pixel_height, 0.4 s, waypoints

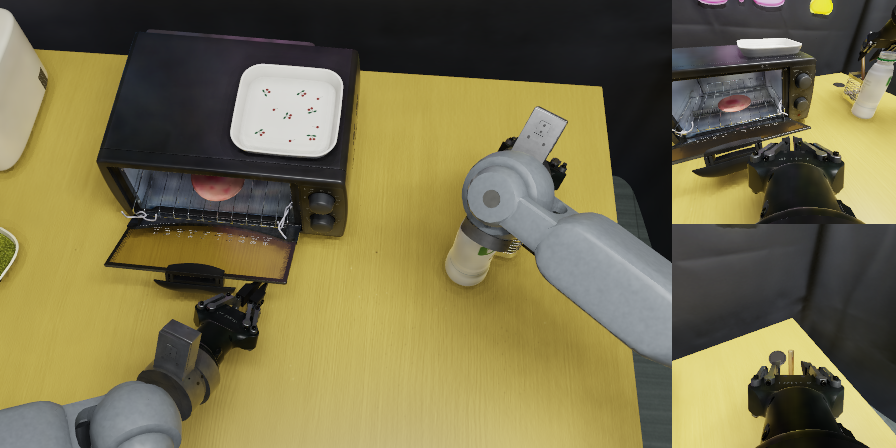R 299 848 541, 40 69 60, 83 0 -55, 37. L -104 908 363, 38 50 78, 90 0 -44, 7. Camera 995, 0 89 45, 100 0 0

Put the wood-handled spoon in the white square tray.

R542155131499500500476 L264245136501500500501
